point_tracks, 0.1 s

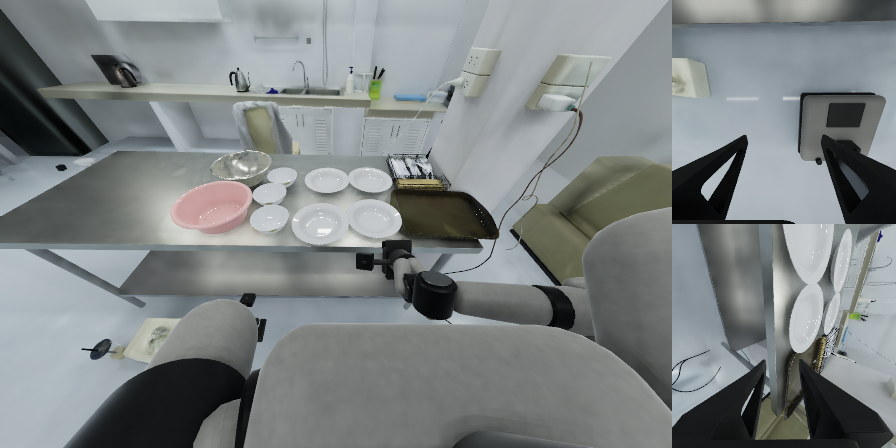R 155 82 567, -5 -10 99, -1 -99 -10, 40. L -307 384 671, -3 57 82, 100 3 2, 89. Base. Camera 582, 2 -69 -72
0: (403.7, 263.6, 0.448)
1: (387.2, 261.0, 0.570)
2: (387.5, 241.6, 0.564)
10: (236.4, 327.7, 0.572)
11: (265.3, 331.9, 0.672)
12: (234.6, 331.4, 0.670)
base: (0.000, 0.000, 0.000)

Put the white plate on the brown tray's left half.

10: (236.5, 327.7, 0.572)
11: (265.3, 331.9, 0.672)
12: (234.6, 331.4, 0.670)
base: (0.010, 0.000, 0.000)
